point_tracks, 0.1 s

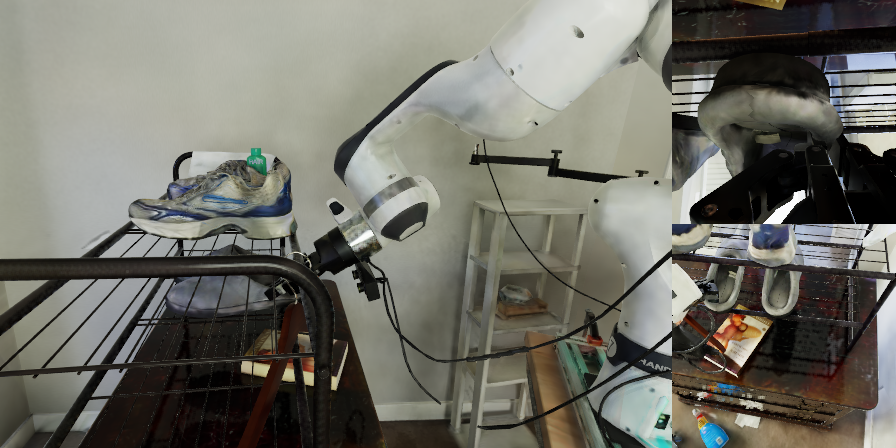R -118 126 701, -84 54 6, 9 25 -96, 11. Camera 512, 5 -96 -27
0: (326.4, 257.1, 0.694)
1: (273.5, 287.9, 0.715)
2: (272.4, 294.9, 0.686)

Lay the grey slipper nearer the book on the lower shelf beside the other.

0: (318.6, 260.1, 0.693)
1: (266.0, 292.1, 0.711)
2: (264.9, 296.7, 0.692)
